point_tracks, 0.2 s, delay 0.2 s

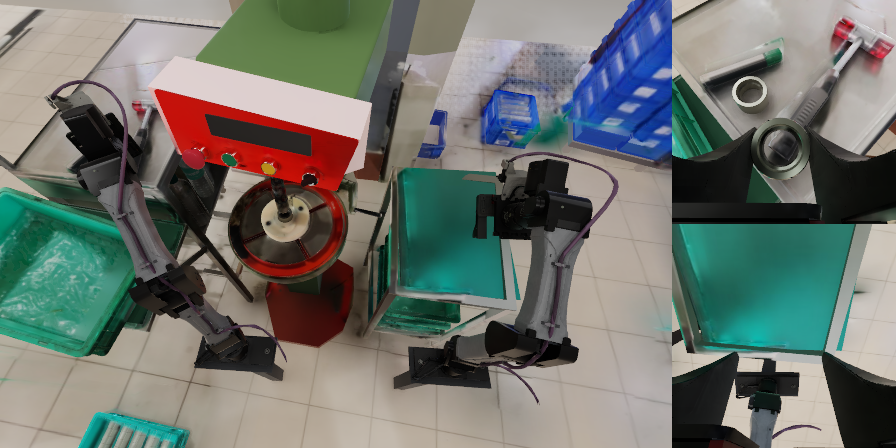R 391 22 768, 3 3 100, 100 3 -3, 87. L -544 -183 758, -60 -44 67, 76 -57 31, 49. Camera 976, 1 -51 -86
0: (521.1, 232.6, 0.648)
1: (471.6, 232.1, 0.769)
2: (515.3, 233.6, 0.766)
10: (121.2, 164.7, 0.678)
11: (128.1, 142.4, 0.769)
12: (100.4, 156.3, 0.747)

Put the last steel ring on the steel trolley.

0: (521.1, 232.6, 0.647)
1: (471.7, 232.1, 0.769)
2: (515.3, 233.6, 0.766)
10: (136.5, 149.9, 0.693)
11: (140.6, 129.4, 0.779)
12: (130.0, 133.1, 0.772)
